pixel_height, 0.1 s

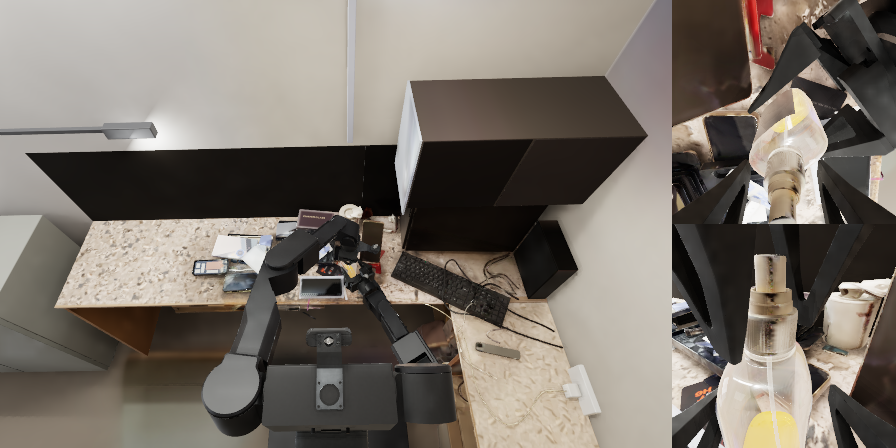R 31 1251 665, -51 0 86, 86 0 51, 68. L 27 1194 667, 0 100 0, -19 0 -98, 47. Camera 1310, -2 82 57, 100 2 0

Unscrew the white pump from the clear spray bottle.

R350265059500500500501 L350258116500500500501
